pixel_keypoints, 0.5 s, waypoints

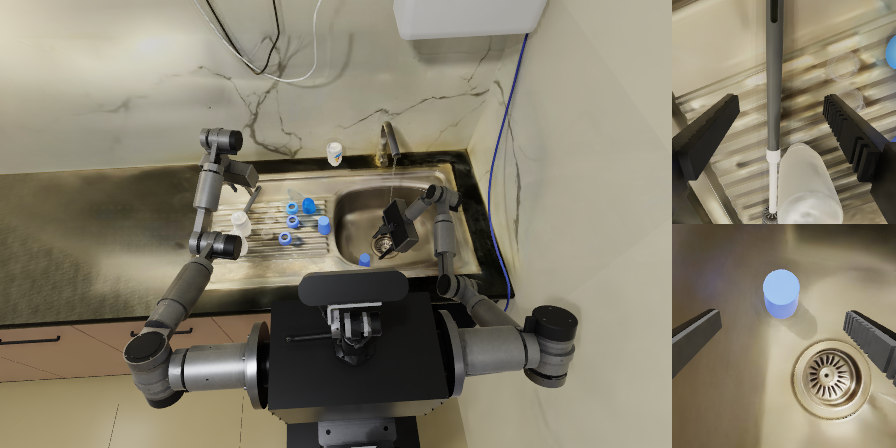R 149 79 1353, -44 55 70, -19 -83 53, 79. L -312 -109 1297, 8 38 92, 95 24 -19, 52. Camera 1314, -3 -53 -84

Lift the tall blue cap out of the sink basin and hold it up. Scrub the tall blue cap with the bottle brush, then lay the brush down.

R552519529537561529531529524 L399440540418468537401462535
